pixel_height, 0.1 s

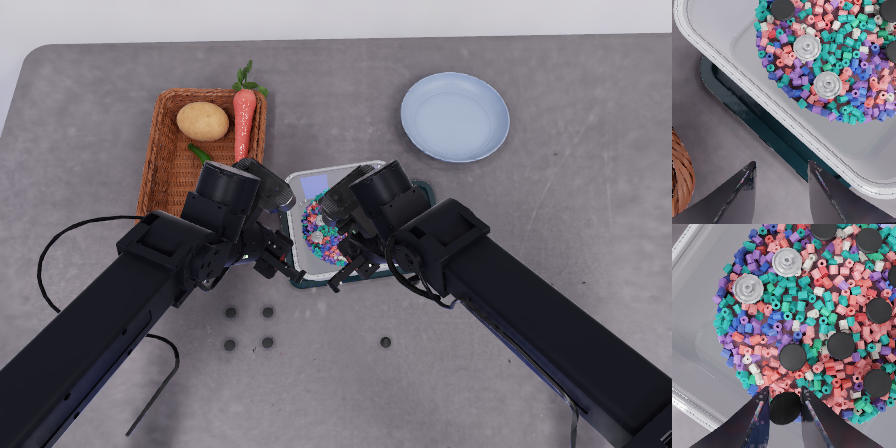R 31 666 261, -31 89 32, 73 0 69, 14. L -93 656 264, 30 87 39, 79 0 -61, 24. Camera 774, 0 92 40, 100 0 0

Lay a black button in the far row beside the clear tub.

R373270112500500500486 L289221116499491500499
